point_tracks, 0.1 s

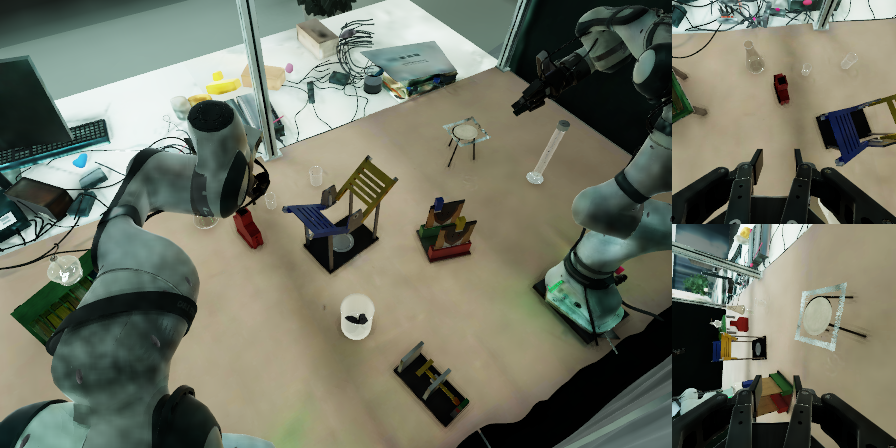R 595 -378 1381, -79 54 30, 48 24 85, 39. L -213 -49 968, -5 35 94, 91 -37 19, 40. Camera 1154, 0 -60 -80
0: (551.3, 86.2, 1.346)
1: (515.8, 104.9, 1.356)
2: (517.9, 113.4, 1.406)
10: (234.8, 179.7, 0.856)
11: (256.2, 198.2, 0.974)
12: (231.3, 207.5, 0.963)

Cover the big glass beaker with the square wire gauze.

0: (546.9, 93.5, 1.390)
1: (510.6, 107.2, 1.402)
2: (512.8, 117.1, 1.450)
10: (234.7, 179.7, 0.856)
11: (256.1, 198.2, 0.974)
12: (231.3, 207.5, 0.962)
